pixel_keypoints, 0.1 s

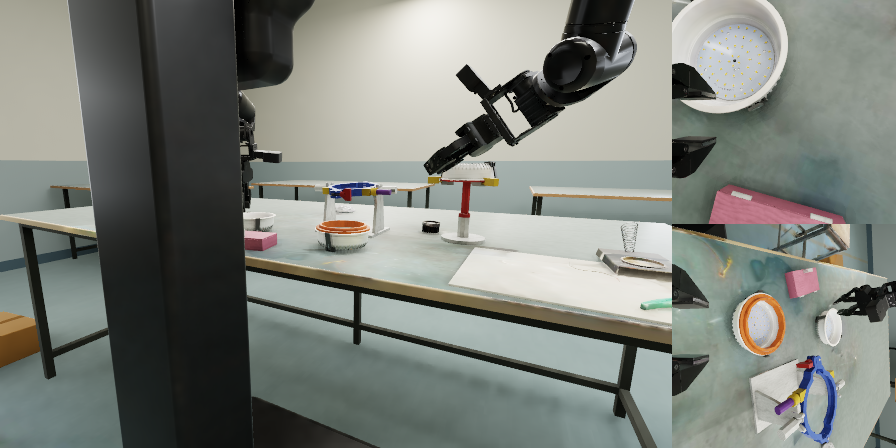R 216 -123 725, -65 48 60, 62 -14 78, 39. L -282 -53 1011, 1 95 32, -10 32 -94, 32. Camera 212, 0 -98 -18

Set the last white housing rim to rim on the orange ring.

R649363500592416496604416503 L404414506404476502412469510
